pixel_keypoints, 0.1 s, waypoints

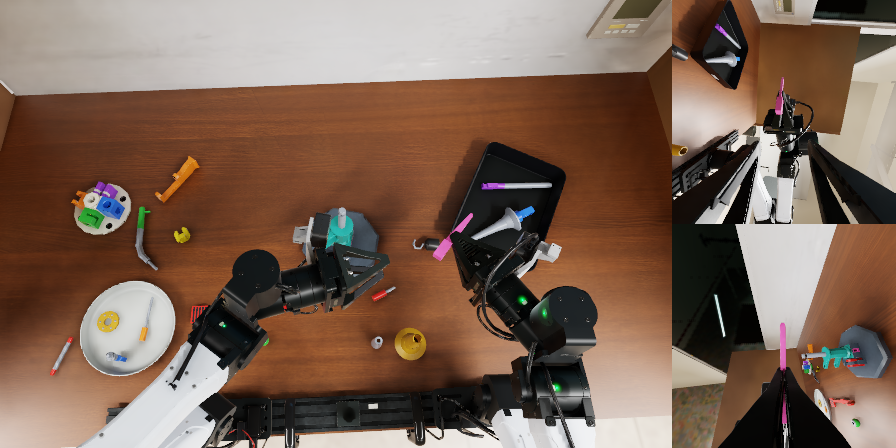R 188 25 674, -54 -73 41, 6 46 89, 4. L 61 64 638, 96 -22 19, 7 -46 -88, 48. Camera 903, 0 -37 -93

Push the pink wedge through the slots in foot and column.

R665620488604530465600536461 L469593491553552490546575486
